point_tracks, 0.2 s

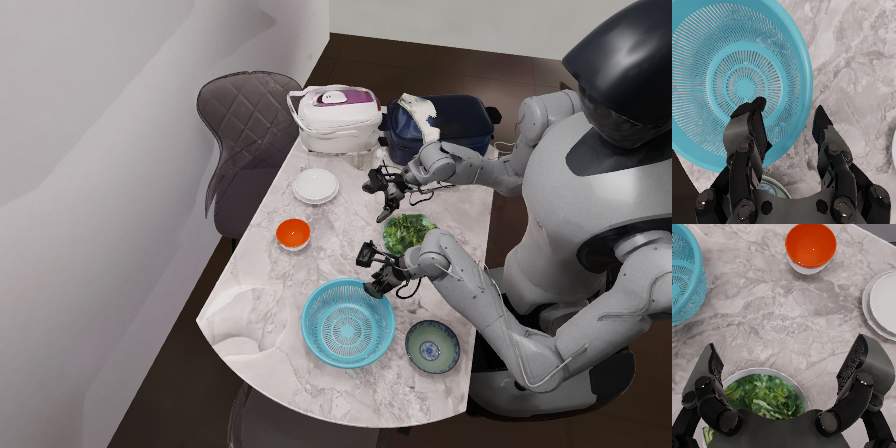R 103 -53 1231, -77 53 36, -29 -78 55, 121. L 105 171 1135, -57 42 71, 35 -66 67, 44. Camera 1158, 0 -58 -81
0: (401.1, 184.8, 1.188)
1: (376.9, 224.5, 1.192)
2: (361.8, 190.1, 1.270)
10: (401.6, 269.9, 1.050)
11: (375.9, 275.5, 1.156)
12: (369.5, 292.5, 1.114)

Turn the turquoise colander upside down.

10: (397.9, 264.4, 1.064)
11: (372.2, 271.2, 1.168)
12: (365.5, 287.2, 1.124)
